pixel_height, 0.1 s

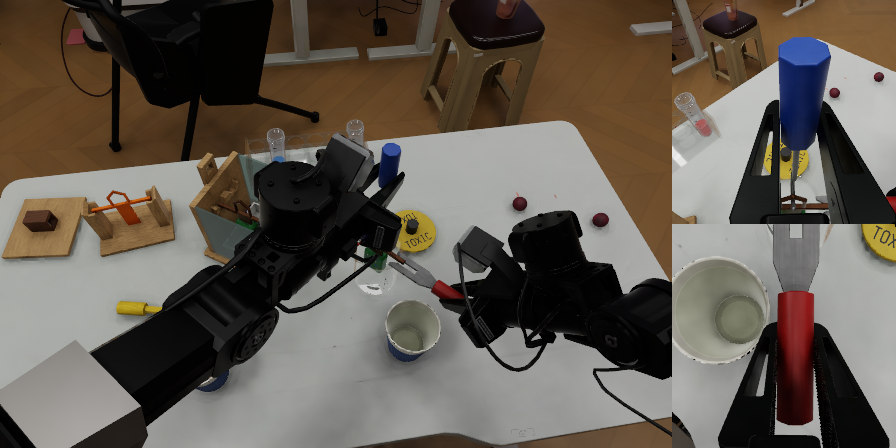R 159 570 254, -51 75 41, 63 0 78, 20. L 62 411 337, 62 13 77, 78 -1 -63, 20. Camera 688, 0 84 55, 100 0 0

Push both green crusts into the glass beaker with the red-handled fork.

R433284115500500500480 L388176276500500500480
